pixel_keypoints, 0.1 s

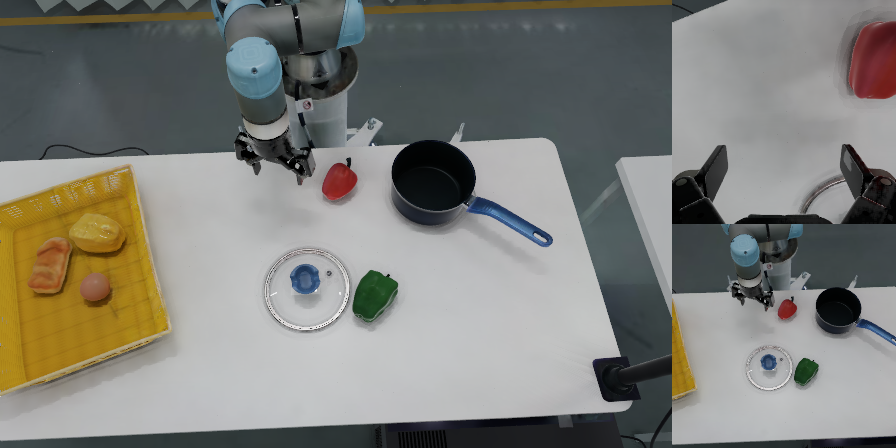R -114 -96 933, 2 45 89, 96 25 -14, 89. Camera 895, -1 -44 -90

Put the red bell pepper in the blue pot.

R476361517454406516506426514
